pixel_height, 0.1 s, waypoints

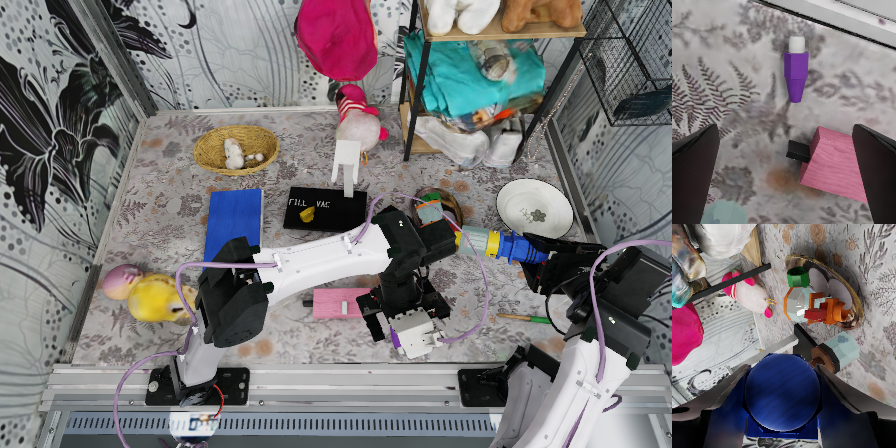R 331 664 328, -2 55 84, -7 83 -55, 42. L 97 758 229, 19 88 -44, -95 5 -30, 89. Camera 852, -3 86 50, 100 3 0

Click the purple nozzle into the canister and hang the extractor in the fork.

R530248188500500500458 L386329080492502512501
